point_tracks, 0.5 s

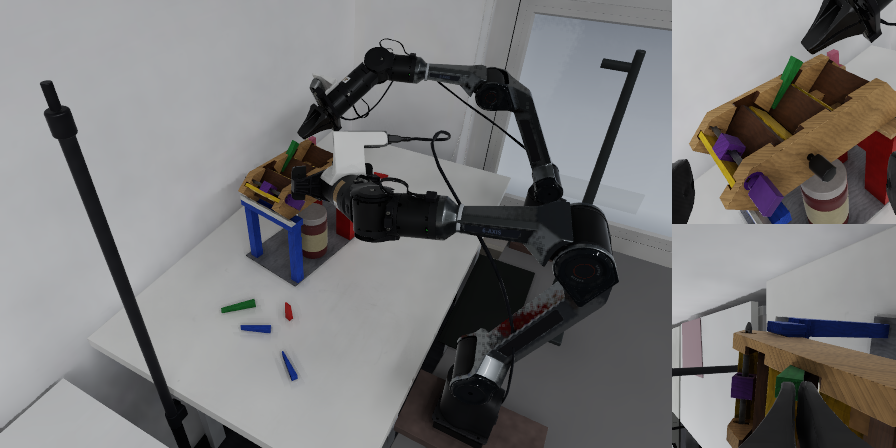R -67 -203 1050, -73 68 -5, 27 35 90, 0. L -23 -87 827, -34 -32 88, 94 -8 33, 88. Camera 775, 0 -78 -63
0: (345.1, 95.5, 1.055)
1: (304.0, 129.6, 1.041)
2: (306.9, 134.4, 1.059)
10: (347.4, 191.9, 0.721)
11: (351.5, 172.4, 0.845)
12: (292.4, 174.9, 0.809)

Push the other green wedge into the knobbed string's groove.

0: (347.8, 92.5, 1.053)
1: (303.6, 121.3, 1.020)
2: (311.8, 135.6, 1.074)
10: (345.7, 193.4, 0.721)
11: (338.6, 175.4, 0.839)
12: (301.6, 178.2, 0.817)
